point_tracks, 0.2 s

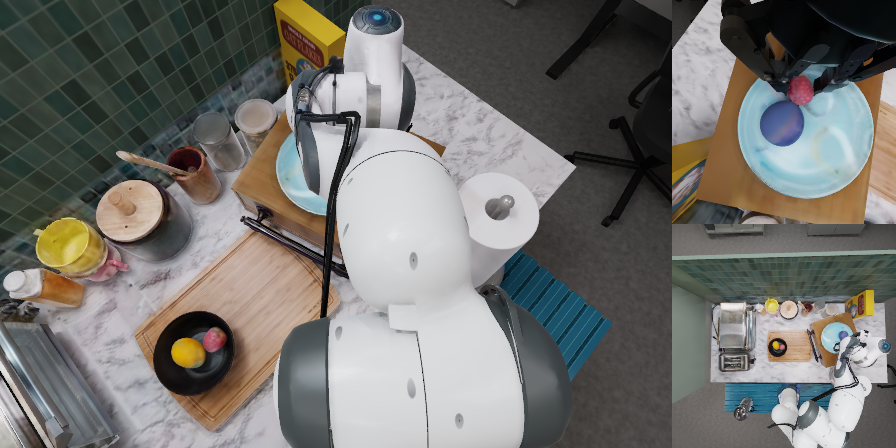R 61 -135 883, 1 37 93, -26 90 -36, 48. Camera 938, -1 -35 -94
0: (365.9, 134.6, 0.771)
1: (366.2, 152.9, 0.895)
2: (359.3, 178.0, 0.870)

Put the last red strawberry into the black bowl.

0: (366.0, 133.9, 0.764)
1: (364.1, 158.9, 0.880)
2: (361.3, 169.2, 0.871)
